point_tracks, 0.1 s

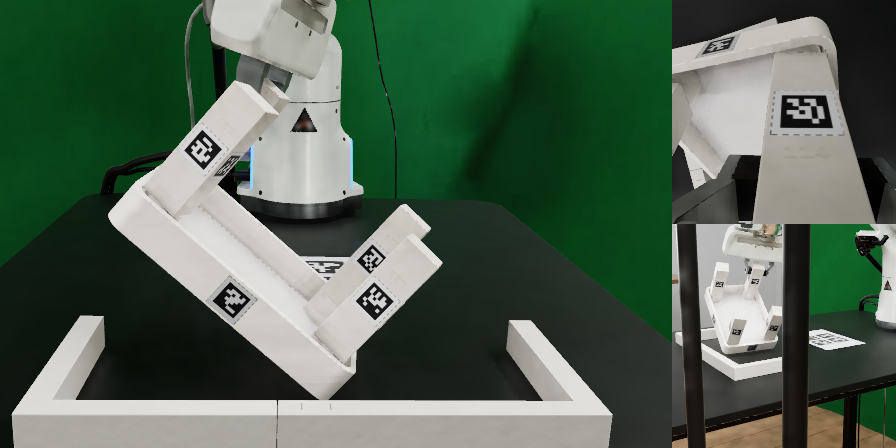R -66 -98 656, -33 93 15, 20 -8 98, 31. Camera 276, 3 -97 -24
0: (302.2, -38.6, 0.638)
1: (245.8, 102.7, 0.631)
2: (264.6, 106.7, 0.681)

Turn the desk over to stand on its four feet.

0: (363.0, -54.1, 0.632)
1: (282.4, 75.1, 0.634)
2: (287.7, 79.1, 0.653)
